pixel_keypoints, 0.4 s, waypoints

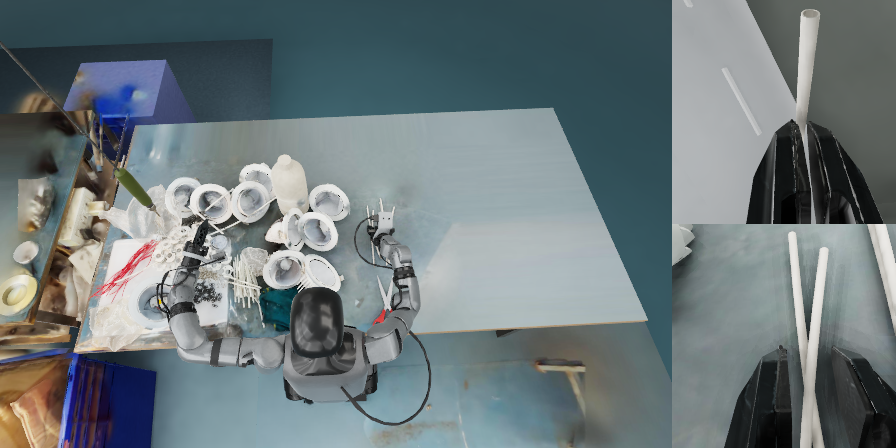R 130 12 1270, -24 -37 90, 96 5 28, 23. L -372 -3 1012, 25 -94 22, -45 8 89, 4. Camera 1151, 0 -46 -89

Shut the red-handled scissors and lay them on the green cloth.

R551517467530505473545503475 L356559500370499496371498504
